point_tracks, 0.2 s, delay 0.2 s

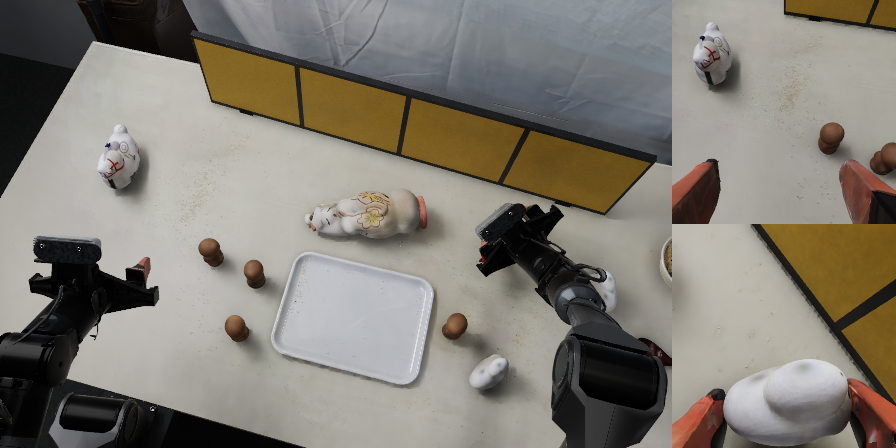R 300 1 1036, -14 -39 91, 75 -64 -16, 72. L -310 56 812, 7 -40 91, 99 10 -3, 69. Camera 985, 0 -43 -90
0: (532.2, 253.6, 0.926)
1: (482.3, 240.7, 1.043)
2: (522.6, 208.1, 1.028)
10: (76.2, 309.4, 0.702)
11: (147.7, 266.8, 0.811)
12: (86.1, 260.5, 0.813)

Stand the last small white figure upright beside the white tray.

0: (527.8, 275.1, 0.917)
1: (458.4, 255.9, 1.001)
2: (497.5, 229.9, 1.022)
10: (76.2, 309.5, 0.702)
11: (148.0, 266.8, 0.811)
12: (85.7, 260.5, 0.813)
